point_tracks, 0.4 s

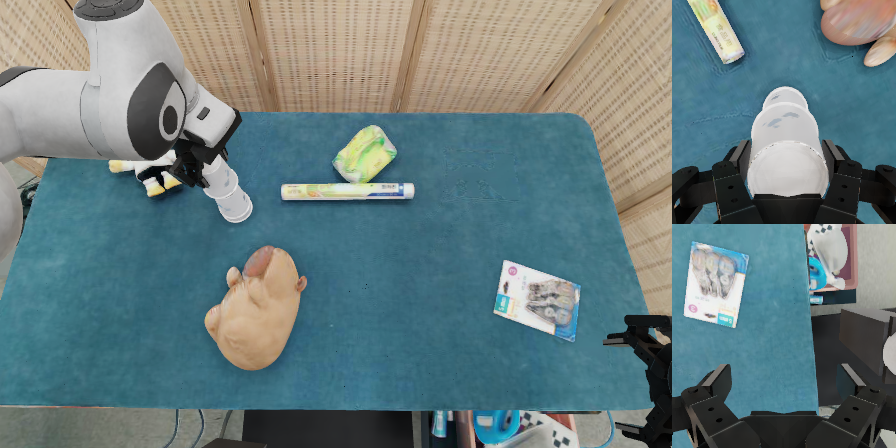R 341 191 422, 0 36 93, -11 93 -36, 85. L -235 -106 670, 0 38 93, -44 83 -34, 57. Camera 768, 0 -37 -93
0: (722.0, 391.6, 0.311)
1: (612.7, 337.9, 0.441)
2: (628.2, 433.4, 0.404)
10: (187.4, 128.5, 0.558)
11: (200.6, 184.2, 0.657)
12: (223.2, 152.6, 0.683)

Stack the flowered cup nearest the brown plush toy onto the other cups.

0: (722.2, 391.7, 0.310)
1: (612.8, 338.0, 0.441)
2: (628.3, 433.5, 0.403)
10: (190.8, 133.0, 0.563)
11: (203.4, 187.6, 0.661)
12: (225.7, 156.1, 0.687)
